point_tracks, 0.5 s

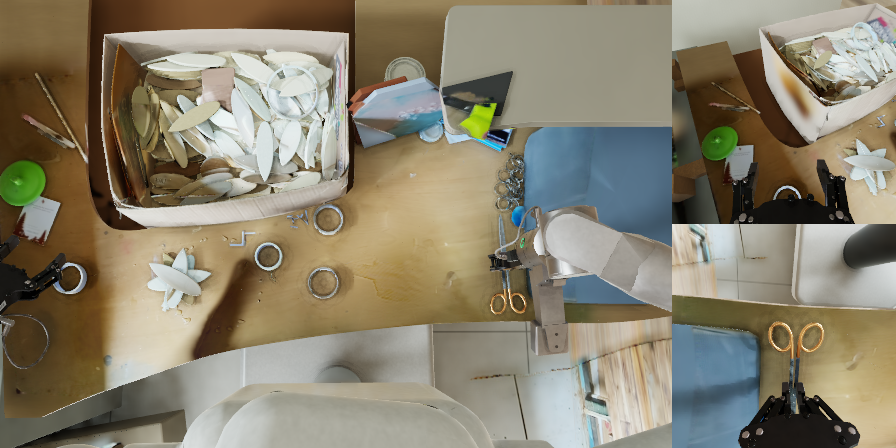R 283 66 953, 0 16 99, -100 6 -1, 8. L -444 43 848, 29 -65 71, 94 34 -8, 70. Camera 988, 0 -17 -98
0: (531.3, 255.9, 0.835)
1: (515.2, 263.3, 0.954)
2: (498.4, 264.4, 0.953)
10: (-24.8, 314.3, 0.764)
11: (62.6, 263.4, 0.845)
12: (7.9, 242.4, 0.852)

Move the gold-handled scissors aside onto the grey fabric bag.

0: (530.9, 260.4, 0.850)
1: (512.8, 268.1, 0.968)
2: (500.8, 268.6, 0.968)
